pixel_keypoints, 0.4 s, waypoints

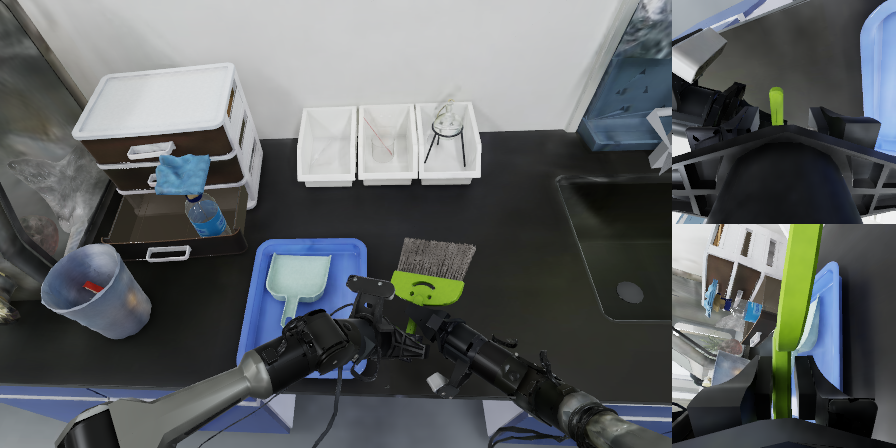R 144 160 725, -66 -37 65, 48 45 75, 16. L 105 192 692, 56 19 80, -80 -9 59, 50. Camera 852, -9 -58 -81

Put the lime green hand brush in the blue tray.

R640691500578630504583637497 L538675537553667529587680536
